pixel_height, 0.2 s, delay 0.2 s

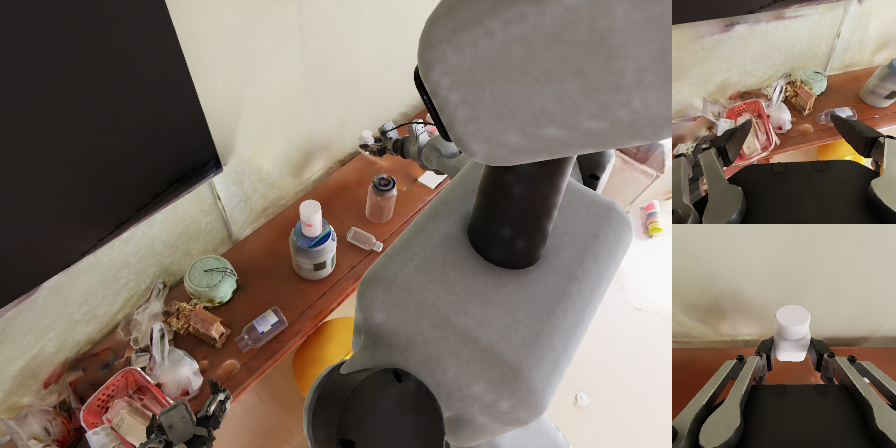R 99 868 946, -60 49 63, 72 0 69, 42. L -279 747 148, -46 59 66, 82 0 57, 100. Camera 995, 0 81 58, 100 0 0

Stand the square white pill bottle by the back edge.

R365151077499500499458
